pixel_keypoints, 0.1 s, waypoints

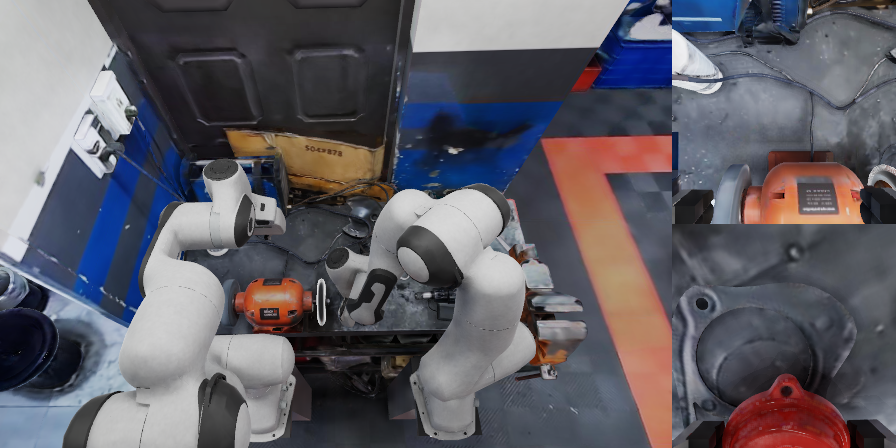R 87 252 1186, 30 58 76, 42 -79 44, 64. L -229 33 982, 0 51 86, 100 -1 0, 78. Camera 1181, -2 -50 -87

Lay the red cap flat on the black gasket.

R516592504522634504531603501
